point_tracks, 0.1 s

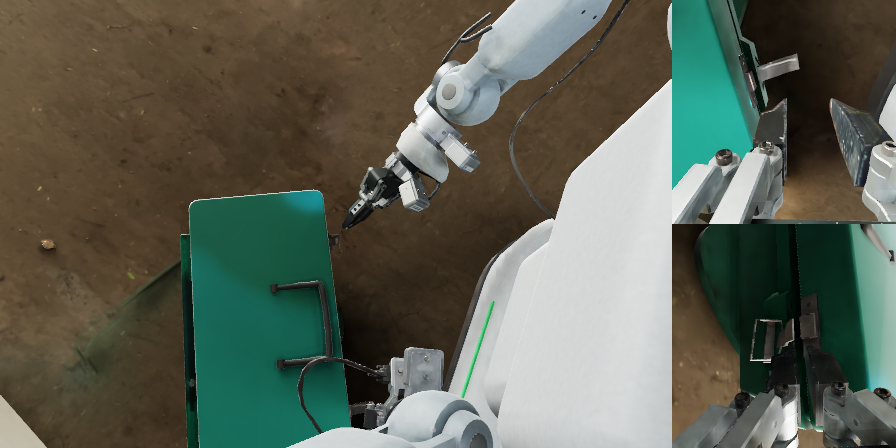R 21 1 968, -65 69 31, -58 -18 -79, 7. L 75 283 821, -8 24 97, 99 10 6, 27. Camera 1100, 0 -30 -95
0: (394.6, 175.1, 0.930)
1: (352.2, 225.8, 0.979)
2: (343.5, 223.0, 0.957)
10: (402.3, 422.7, 0.705)
11: (402.2, 415.4, 0.822)
12: (370.8, 412.7, 0.819)

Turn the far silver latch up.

0: (411.8, 151.4, 0.902)
1: (374.3, 207.2, 0.969)
2: (351.8, 198.8, 0.914)
10: (402.4, 422.6, 0.705)
11: (402.4, 415.3, 0.822)
12: (370.6, 412.6, 0.820)
